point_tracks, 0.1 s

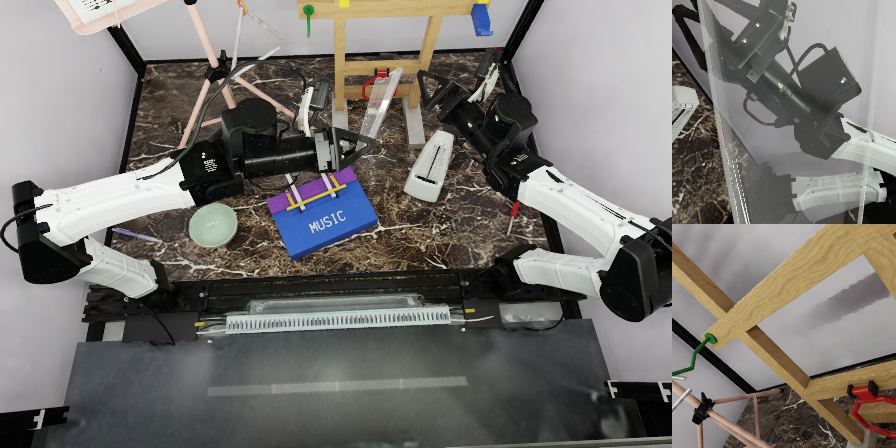R 197 -286 733, -52 -79 32, 63 -10 77, 95. L 43 -133 608, 95 -20 25, 29 20 -94, 46. Camera 878, -1 -38 -92
0: (473.1, 122.9, 0.695)
1: (421.8, 74.2, 0.689)
2: (446.3, 86.0, 0.778)
10: (290.8, 154.4, 0.578)
11: (369.2, 143.3, 0.577)
12: (355.0, 143.7, 0.639)

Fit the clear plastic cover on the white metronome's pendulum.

0: (463.3, 126.9, 0.680)
1: (418.2, 70.2, 0.644)
2: (431.0, 83.0, 0.747)
10: (278.6, 141.6, 0.551)
11: (355.4, 119.0, 0.554)
12: (352.7, 120.6, 0.573)
